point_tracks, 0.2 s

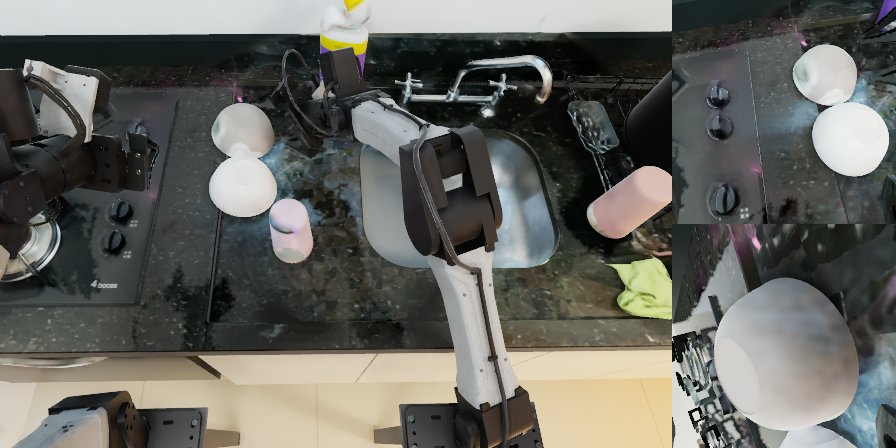R -115 -200 824, -79 -5 61, 46 61 64, 97. L -292 -105 557, 6 -38 92, 99 14 0, 98. Camera 870, 5 -45 -89
0: (324.8, 114.6, 0.751)
1: (259.6, 97.3, 0.787)
2: (292.8, 143.6, 0.862)
10: (52.6, 167.6, 0.446)
11: (158.5, 150.8, 0.557)
12: (70.0, 138.2, 0.557)

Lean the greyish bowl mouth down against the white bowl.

0: (324.6, 110.5, 0.740)
1: (257.3, 92.0, 0.771)
2: (290.9, 139.2, 0.850)
10: (53.0, 167.6, 0.446)
11: (158.8, 150.9, 0.557)
12: (70.0, 138.1, 0.557)
